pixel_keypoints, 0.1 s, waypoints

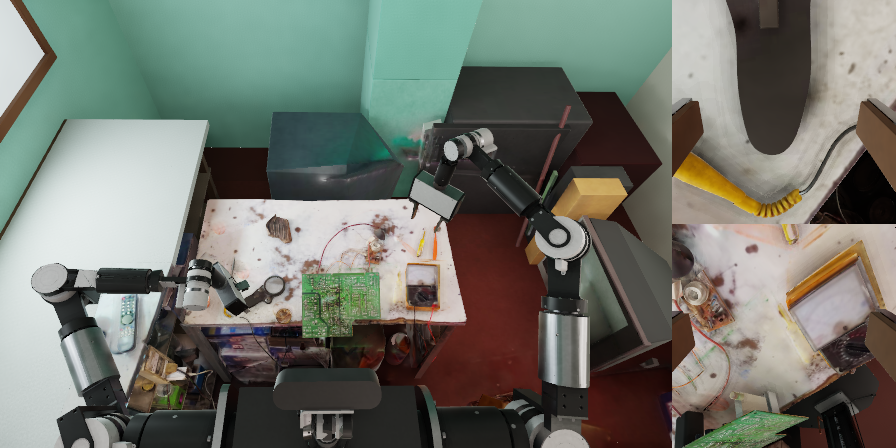R 274 -6 1200, -6 61 79, 79 52 -34, 74. L -299 246 1238, 15 47 87, 55 69 -47, 66. Camera 1212, 2 -56 -83

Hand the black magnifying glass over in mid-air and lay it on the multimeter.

R599458500577487498601508501 L392596504411628506401601502
